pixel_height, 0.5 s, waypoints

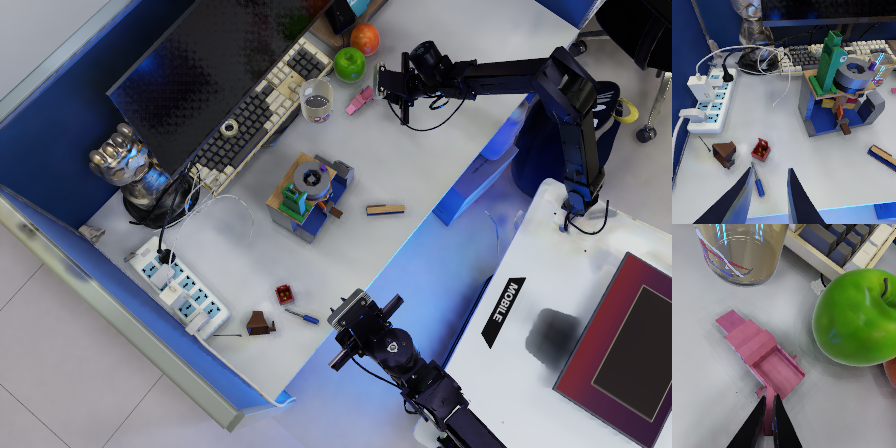R 108 1297 692, -71 68 17, 2 -23 97, 5. L 7 1067 144, -62 47 63, 71 -1 70, 23. Camera 1332, 0 96 27, 100 0 0

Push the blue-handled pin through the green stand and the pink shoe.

R365104154485479510495 L333322093494460491508
